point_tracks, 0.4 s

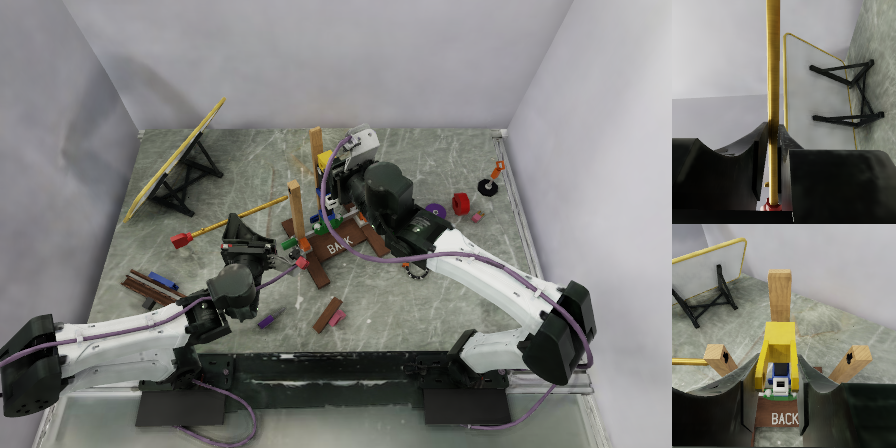R -1 -113 809, -49 -68 55, 87 -42 25, 30. L -201 -5 825, 2 -85 53, -4 53 85, 10. Camera 963, 1 -51 -86
0: (367.2, 207.3, 0.743)
1: (324.4, 172.5, 0.803)
2: (346.4, 162.7, 0.815)
10: (227.5, 275.5, 0.761)
11: (238.1, 225.5, 0.837)
12: (235.7, 217.6, 0.812)

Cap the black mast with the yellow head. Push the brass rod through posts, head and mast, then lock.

0: (367.0, 204.8, 0.736)
1: (330.4, 165.1, 0.795)
2: (339.2, 161.3, 0.800)
10: (227.8, 274.3, 0.757)
11: (237.9, 221.8, 0.827)
12: (235.9, 216.7, 0.810)
